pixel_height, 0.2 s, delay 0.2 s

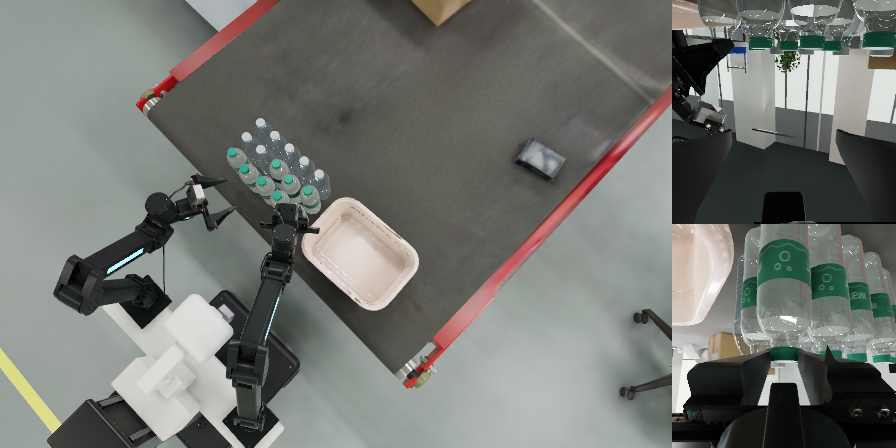R -124 1287 344, 10 51 86, -99 1 11, 28. L -305 1219 370, 93 6 35, -35 1 93, 83. Camera 1488, 0 97 23, 100 0 0

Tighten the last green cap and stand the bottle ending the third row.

R294210197499499500517 L228194269500500500501
